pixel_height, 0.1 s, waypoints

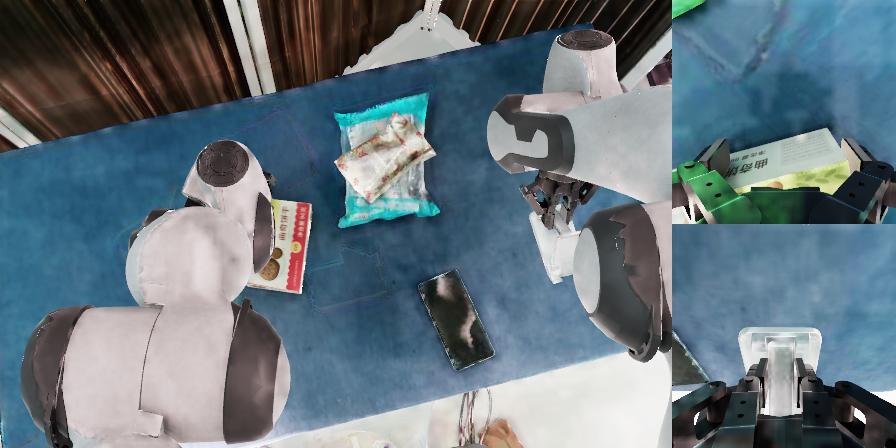R 355 1123 287, 12 86 -49, 97 1 24, 19. L -140 1219 301, 2 100 0, 39 -1 92, 85. Camera 1245, 0 97 24, 100 0 0

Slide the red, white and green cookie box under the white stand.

R558216122500499500481 L265244035499494502501
